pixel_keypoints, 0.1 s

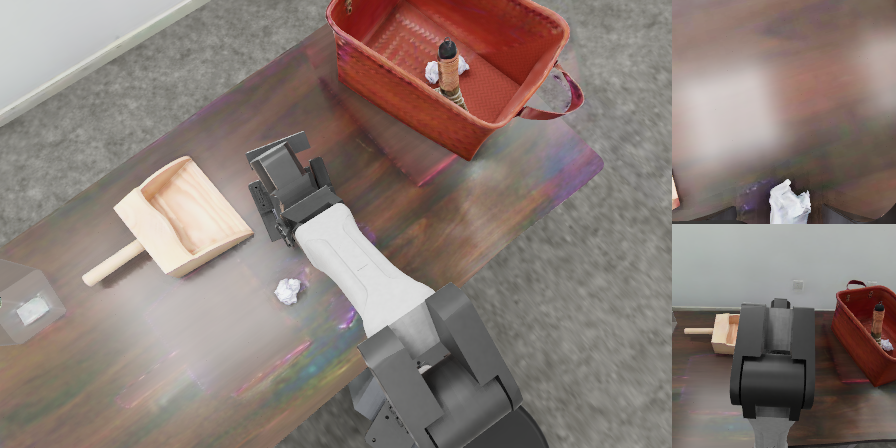R -61 -13 764, -19 -21 96, 92 -38 10, 74. Camera 757, 0 -25 -97

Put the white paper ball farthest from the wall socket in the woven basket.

R475512501444503501489476501
